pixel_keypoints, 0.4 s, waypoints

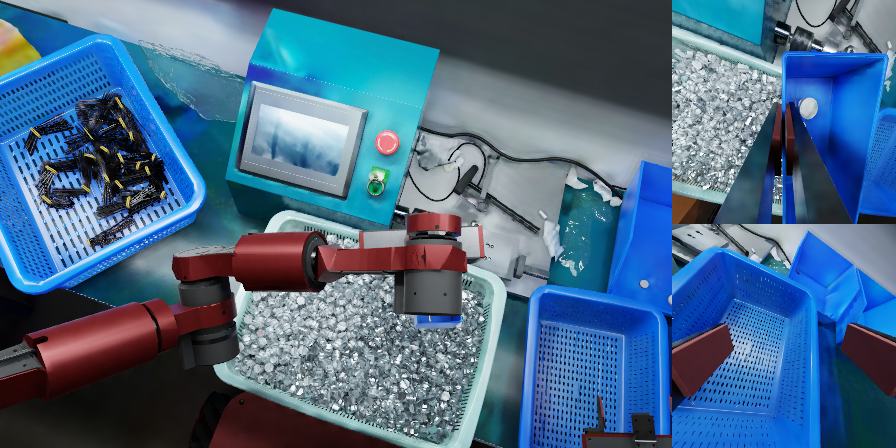R 449 275 890, 27 -46 85, 93 -11 -36, 92. L 117 51 911, 5 17 98, 100 -5 -4, 2. Camera 1096, 0 -37 -93

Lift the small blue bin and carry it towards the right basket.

R812864500 L602579508597587507585589507
